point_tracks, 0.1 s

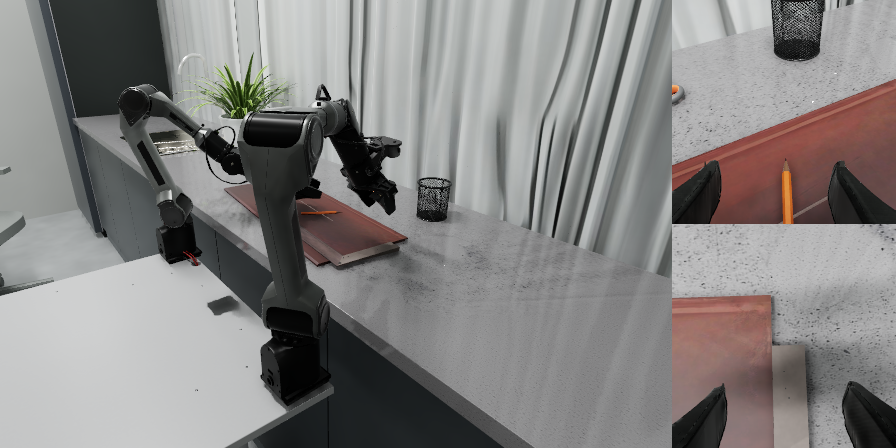R 95 -43 901, 44 68 59, 53 33 -78, 60. L -53 -95 1117, 95 24 21, 8 44 -89, 59. Camera 430, 0 -92 -39
0: (357.3, 161.2, 0.830)
1: (369.4, 198.8, 0.932)
2: (392.3, 209.7, 0.869)
10: (271.8, 176.5, 1.092)
11: (316.6, 194.0, 1.081)
12: (315.4, 183.1, 1.152)

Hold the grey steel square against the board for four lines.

0: (357.0, 159.0, 0.827)
1: (369.7, 196.4, 0.929)
2: (392.9, 207.2, 0.866)
10: (260.8, 153.4, 1.066)
11: (307.1, 169.6, 1.054)
12: (306.5, 159.7, 1.125)
